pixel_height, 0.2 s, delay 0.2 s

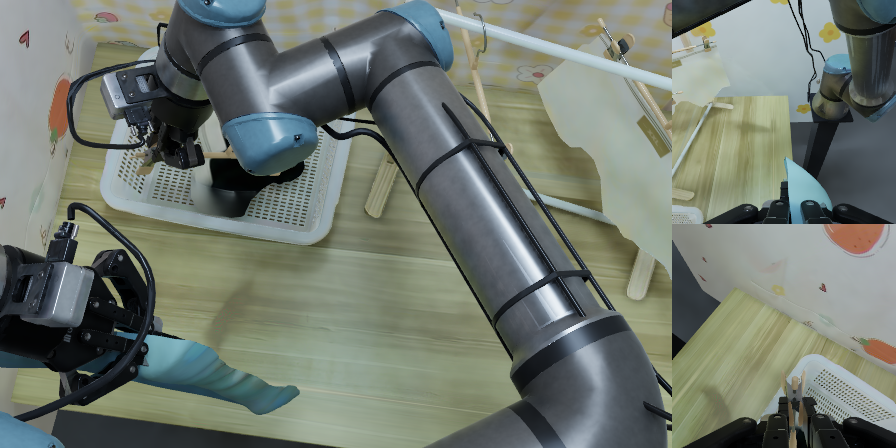R -211 933 382, -37 92 -11, -39 -5 92, 15. L -147 724 109, 63 77 -12, -17 -2 -99, 6. Camera 1255, 0 96 29, 100 0 0

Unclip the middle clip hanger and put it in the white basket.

R151149290502497497485 L166347531500500500494
